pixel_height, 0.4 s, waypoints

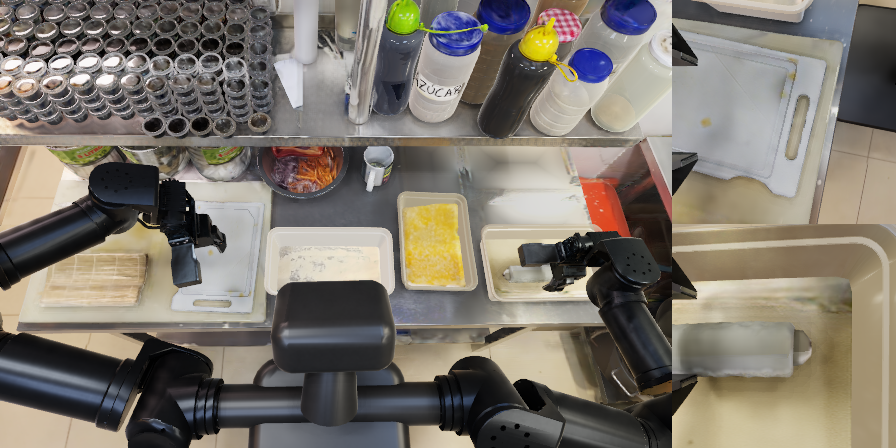R 546 1008 323, 0 100 0, -1 0 100, 56. L -280 894 342, 0 100 0, -98 0 -19, 66. Camera 1067, 2 91 41, 100 -2 0

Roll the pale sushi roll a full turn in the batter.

R542274041500500499495 L205249174500500500501
